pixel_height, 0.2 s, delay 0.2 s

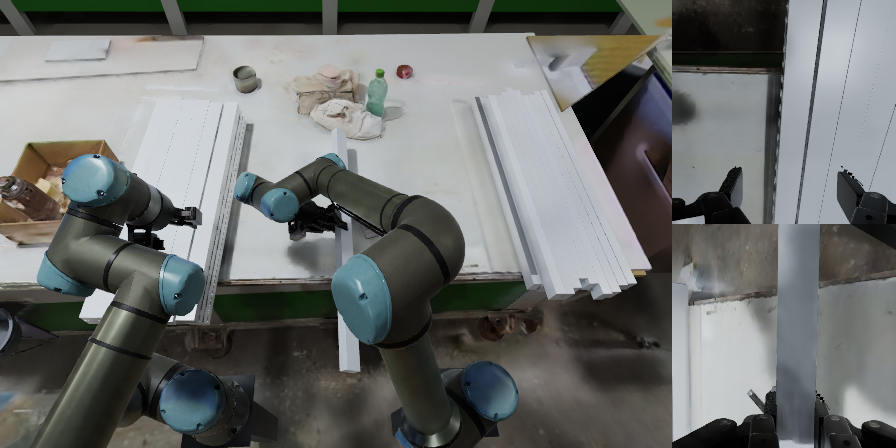R 30 949 562, 76 65 2, -65 76 -2, 26. L -331 717 430, -2 94 34, -100 0 -4, 70. Camera 1059, 2 86 52, 100 -2 0

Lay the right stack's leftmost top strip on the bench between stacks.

R333239055500500499474 L177223342500500500499
